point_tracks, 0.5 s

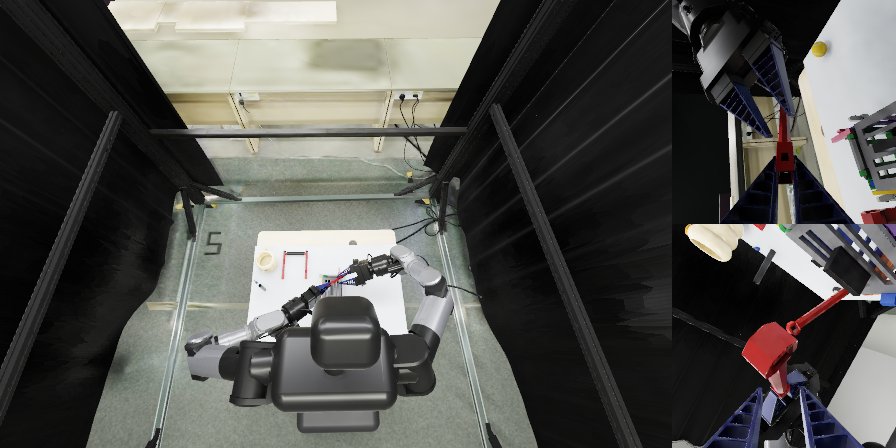R 18 251 1215, -92 32 21, 35 93 14, 31. L -31 271 1194, 75 -38 55, -15 71 69, 13. Camera 1440, 1 -42 -91
0: (365.1, 272.0, 1.189)
1: (338.1, 274.3, 1.211)
2: (342.0, 284.4, 1.218)
10: (307.3, 299.3, 1.128)
11: (328.6, 287.0, 1.205)
12: (329.5, 282.9, 1.182)

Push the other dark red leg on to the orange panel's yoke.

0: (362.1, 272.9, 1.192)
1: (335.2, 275.2, 1.213)
2: (339.0, 285.1, 1.220)
10: (307.3, 299.2, 1.128)
11: (328.8, 286.3, 1.200)
12: (329.4, 283.8, 1.187)
